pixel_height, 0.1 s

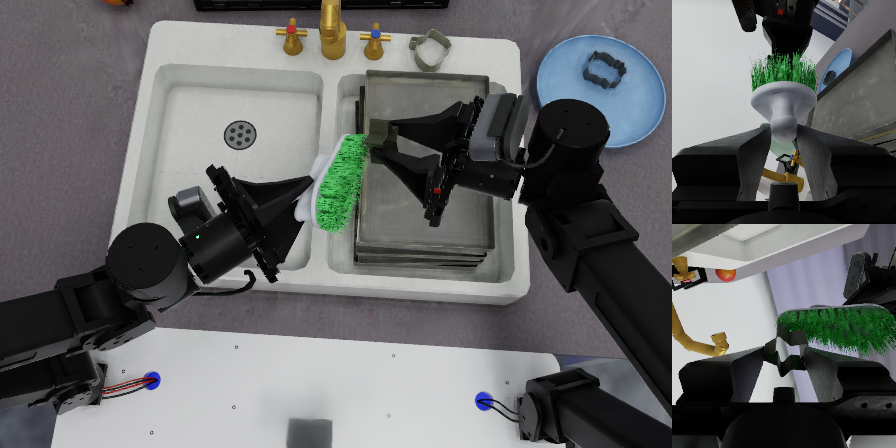R 63 575 286, -92 16 36, -39 -25 -89, 40. L -28 584 229, 82 2 57, 24 90 -38, 23. Camera 816, 1 95 31, 100 -1 0

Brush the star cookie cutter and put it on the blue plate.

R389141241500500500460 L311192237500499499477
